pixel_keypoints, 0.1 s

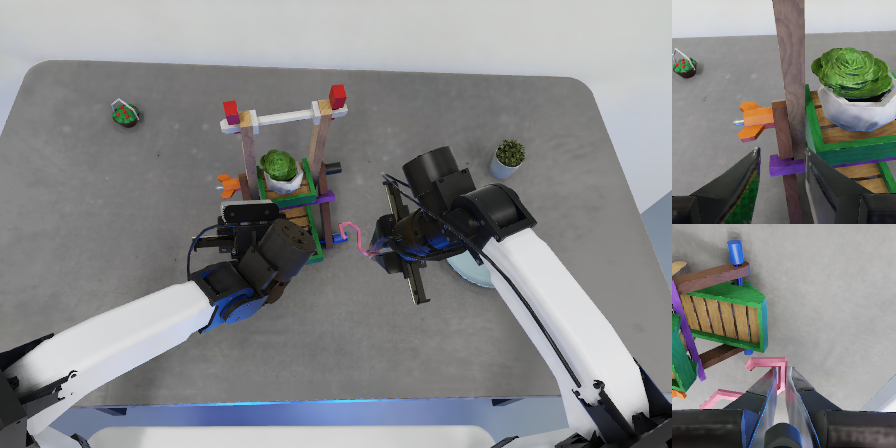R 58 43 701, -45 25 85, 22 96 -17, 5. L -136 -20 747, -23 -56 79, 97 -7 23, 28. Camera 842, 8 -48 -88

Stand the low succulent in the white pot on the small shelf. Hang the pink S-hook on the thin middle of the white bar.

R589514500537533499541553501 L426559499432483496405482495
